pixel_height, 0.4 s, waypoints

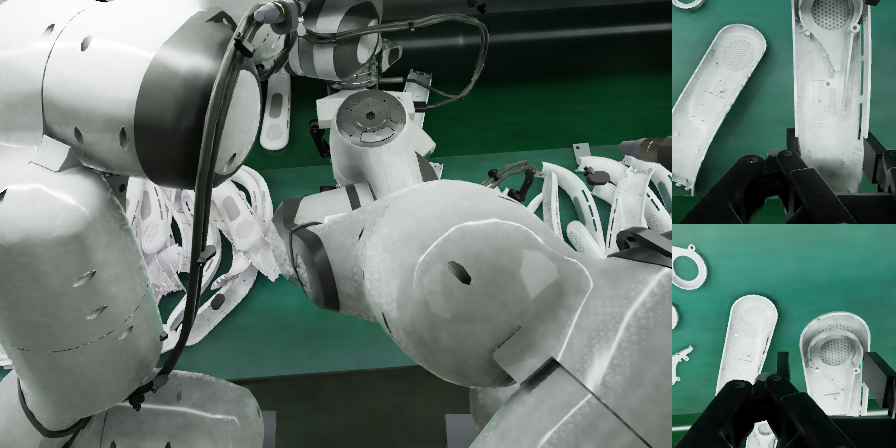R 31 805 442, 2 98 22, -100 1 6, 59. L 11 833 549, 2 95 -32, -100 -1 -10, 48. Camera 939, -2 88 47, 100 2 0

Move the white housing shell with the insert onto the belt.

R390199182501498501501 L352143106499501500460
